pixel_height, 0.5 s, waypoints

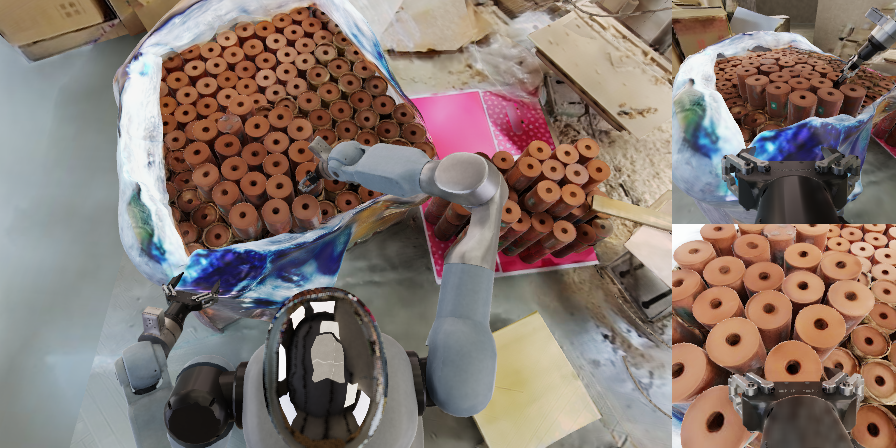R -87 1153 606, -39 87 31, 62 0 79, 97. L -363 1083 265, 17 58 80, 98 -2 -19, 104. Camera 1653, 0 93 36, 100 0 0

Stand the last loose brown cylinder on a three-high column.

R308176500500499500441
